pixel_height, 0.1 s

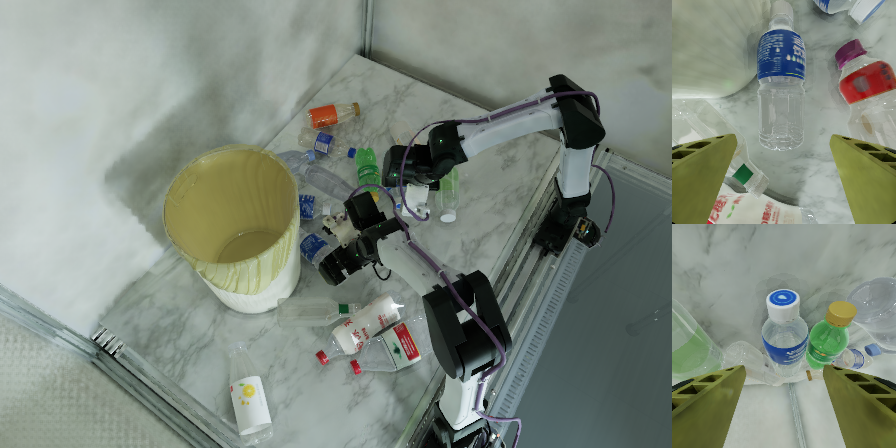R 167 939 685, -17 87 47, -98 -17 -5, 77. L 8 945 463, -38 90 22, 71 14 69, 91. Camera 1029, -1 86 51, 100 1 0

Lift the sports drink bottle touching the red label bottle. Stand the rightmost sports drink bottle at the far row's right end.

R401186051503499496501 L338266053502499500501
